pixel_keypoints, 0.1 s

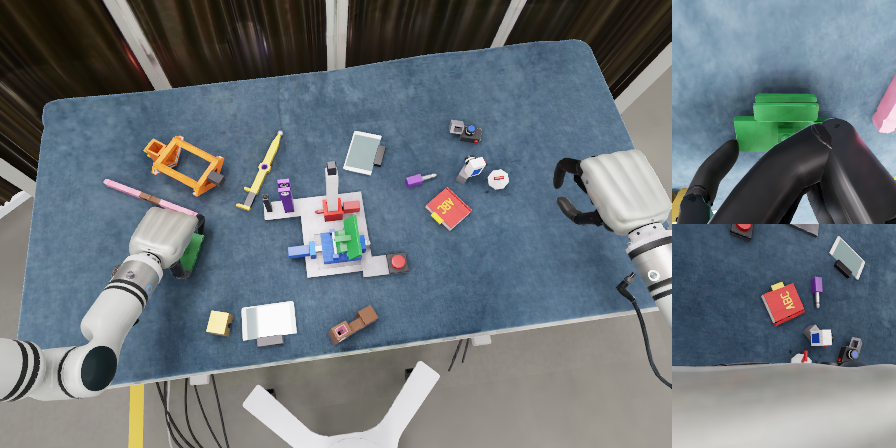R 331 -47 641, -50 7 86, -23 -97 -6, 13, tips -16 99 103, -34 112 132, -30 86 77, -42 86 60, -61 81 54. L -259 50 776, 26 41 88, 21 -91 36, 70, tips 14 82 127, 33 140 144, 31 83 84, 45 84 67, 61 81 58. Camera 760, 0 -36 -93

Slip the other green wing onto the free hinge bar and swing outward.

R786435497700472494694434490t500500499i500499500r500500500 L311487468361514460352549481i500500500
